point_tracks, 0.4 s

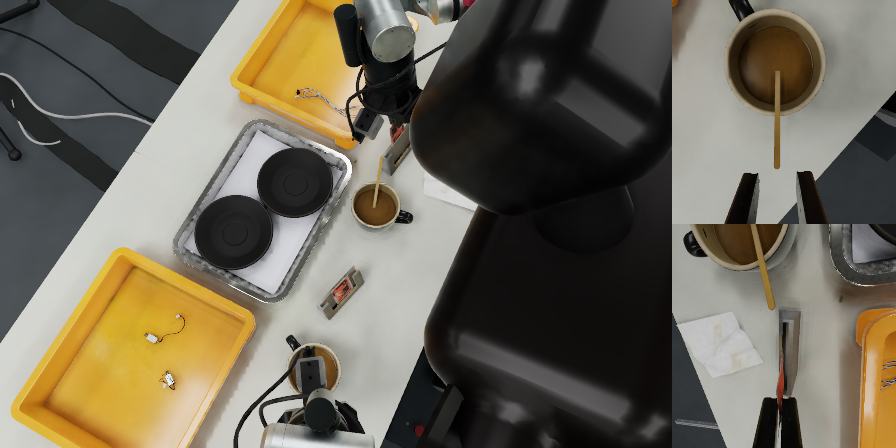R 117 -204 940, 20 44 87, -78 -46 41, 2. L -27 313 767, -1 22 97, 99 -13 4, 26. Camera 959, 0 -31 -95
0: (390.5, 74.0, 0.835)
1: (401.8, 120.5, 0.935)
2: (392.1, 116.1, 0.945)
10: (316.8, 438.7, 0.650)
11: (333.6, 421.0, 0.768)
12: (304.5, 425.2, 0.766)

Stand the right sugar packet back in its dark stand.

0: (391.2, 77.3, 0.842)
1: (402.0, 122.8, 0.943)
2: (393.4, 118.9, 0.951)
10: (317.1, 439.3, 0.650)
11: (333.9, 421.8, 0.768)
12: (305.0, 425.8, 0.766)
